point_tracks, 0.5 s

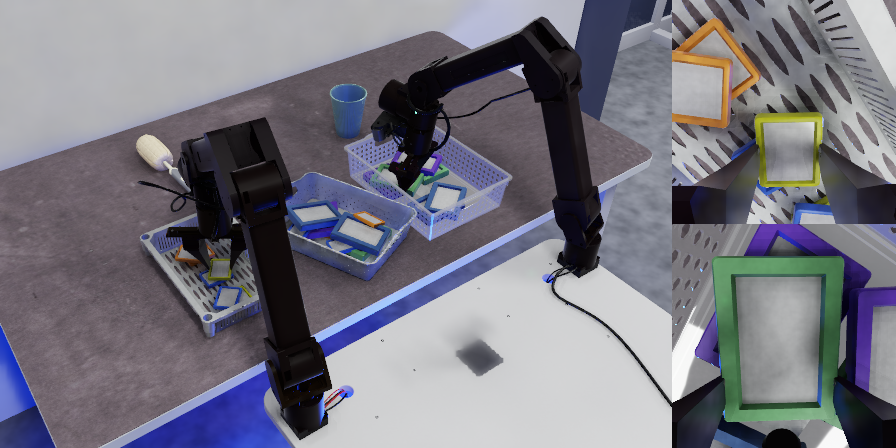R 154 -93 1565, -10 73 68, 42 -59 69, 66. L -213 75 1369, 0 78 63, 100 0 1, 38. Camera 955, 0 -77 -64
0: (419.8, 133.4, 1.484)
1: (402.2, 191.1, 1.536)
2: (416.6, 168.7, 1.595)
10: (213.3, 213.3, 1.294)
11: (235.8, 264.7, 1.369)
12: (204.1, 264.8, 1.369)

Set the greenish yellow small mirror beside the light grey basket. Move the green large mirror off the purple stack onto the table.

0: (425.0, 123.2, 1.469)
1: (407.2, 181.1, 1.521)
2: (420.4, 160.7, 1.577)
10: (207.0, 206.5, 1.276)
11: (228.5, 258.9, 1.351)
12: (200.8, 259.2, 1.351)
